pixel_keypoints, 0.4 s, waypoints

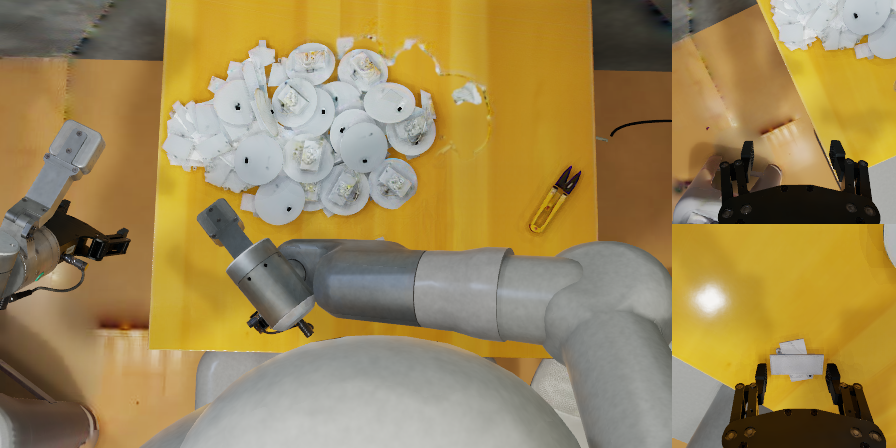R -65 108 1242, 1 17 99, 78 -62 10, 54. L -286 -1 1104, 16 -20 97, 90 43 -6, 69. Camera 1261, 0 -17 -99

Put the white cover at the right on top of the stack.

R450603487434641488477592488 L209532500
